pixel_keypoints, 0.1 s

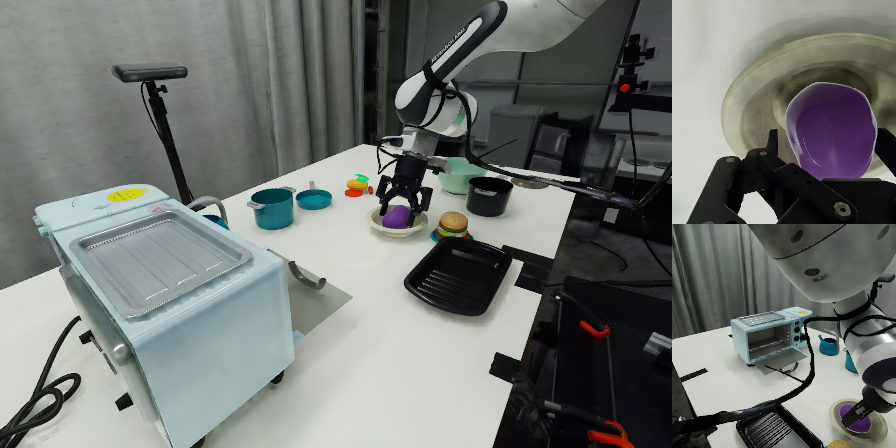R 154 -10 870, -25 95 19, 70 31 -64, 83. Camera 431, -3 -89 -46

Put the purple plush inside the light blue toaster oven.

R571432508544491504574506513
